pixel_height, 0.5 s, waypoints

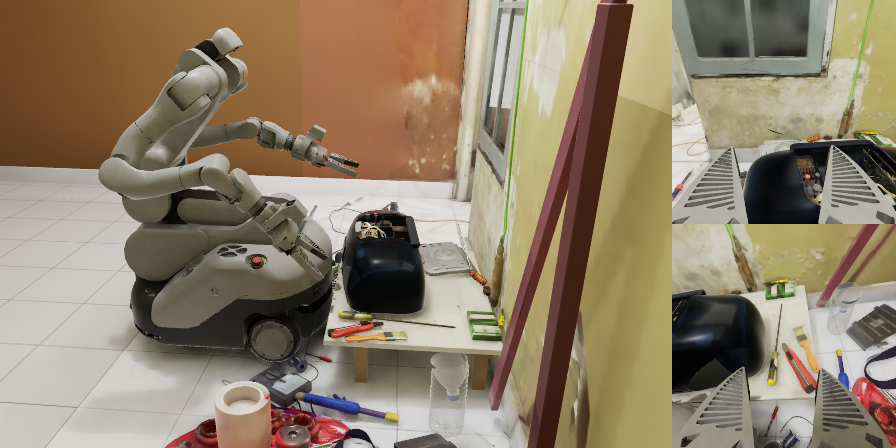R -43 691 1542, 68 73 6, -10 18 -98, 93. L 69 550 2080, 93 37 -9, -10 1 -100, 119. Camera 1065, 0 34 94, 100 0 0

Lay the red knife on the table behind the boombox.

R324295299481464511479
